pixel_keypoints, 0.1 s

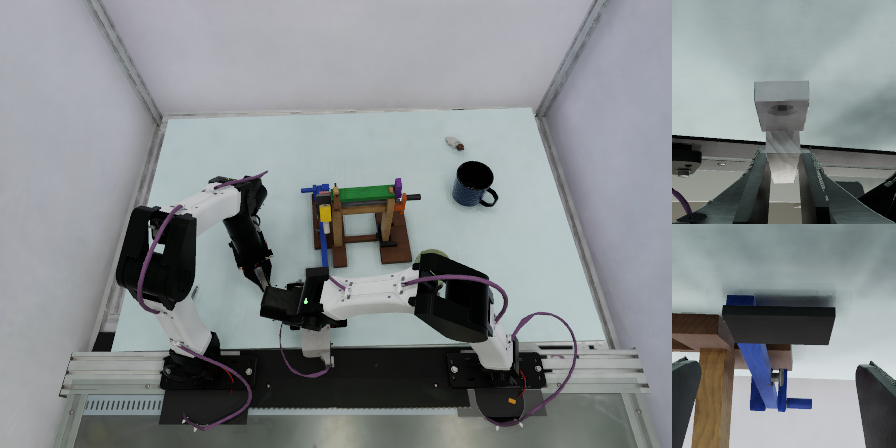R -42 140 981, 0 5 100, -100 8 0, 71. L -164 136 982, 18 73 66, 92 -36 15, 11. Camera 961, -3 -50 -87

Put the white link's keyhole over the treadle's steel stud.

R479600500503589500461593500 L399518478426572471418577477
